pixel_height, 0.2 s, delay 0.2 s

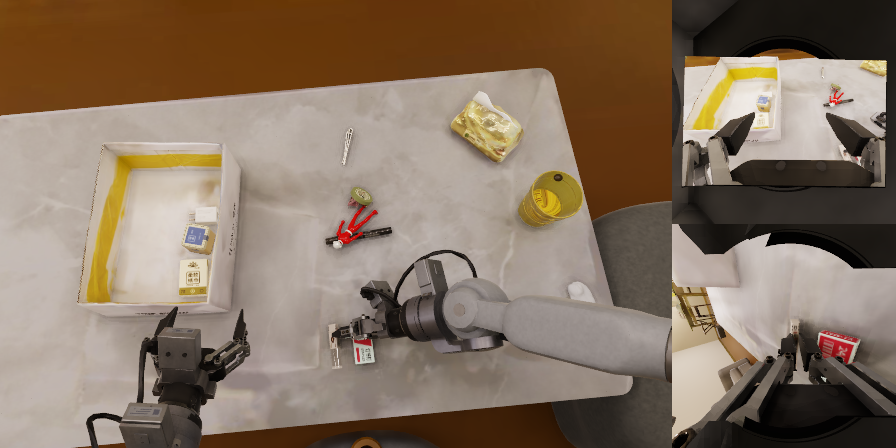R 1 933 61, -70 71 -8, 70 71 6, 10. L -191 726 84, 3 58 81, 100 0 -4, 98. Camera 955, 0 96 29, 100 0 0

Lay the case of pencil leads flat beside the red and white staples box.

R337333021501500500515
